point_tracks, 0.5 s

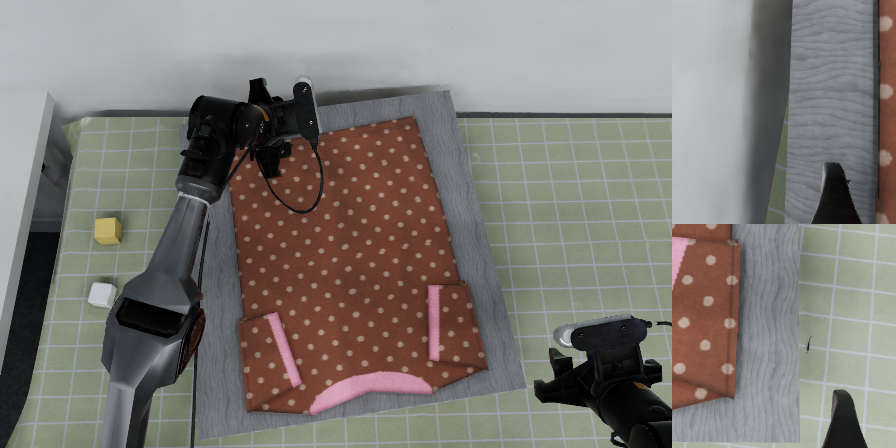R 300 165 793, -8 -20 98, 99 -15 5, 43. L -84 -145 984, 24 -7 97, 15 99 4, 37. Camera 1005, 0 -38 -93
0: (623.7, 399.7, 0.676)
1: (549.6, 358.9, 0.791)
2: (597.7, 350.8, 0.794)
10: (254.2, 125.4, 0.868)
11: (285.3, 149.6, 0.985)
12: (279.6, 113.2, 0.983)

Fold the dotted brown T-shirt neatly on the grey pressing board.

0: (624.4, 398.6, 0.671)
1: (548.6, 353.5, 0.785)
2: (597.9, 345.3, 0.788)
10: (255.7, 124.6, 0.864)
11: (287.5, 149.3, 0.980)
12: (282.0, 113.2, 0.979)
